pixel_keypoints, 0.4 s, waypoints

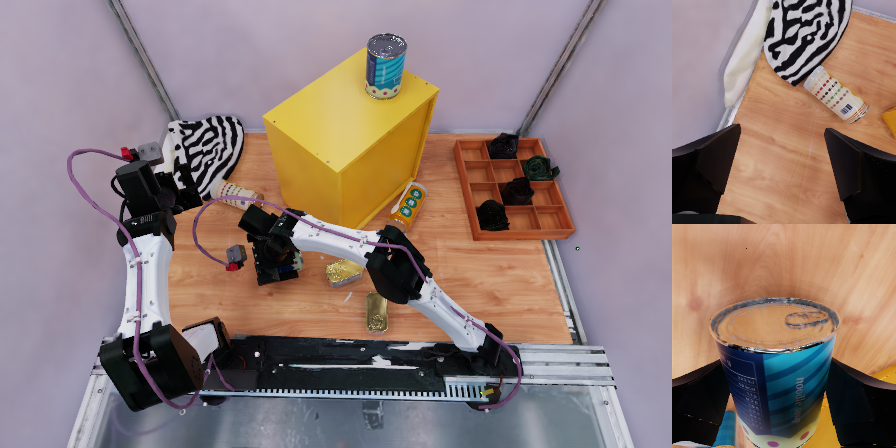R -151 101 997, -35 42 84, -31 -90 32, 85. L -389 -67 873, -26 -45 85, 95 -28 15, 89. Camera 939, -2 -51 -86

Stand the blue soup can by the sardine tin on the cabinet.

R451515446444565455435517449 L331491500361449500315467500
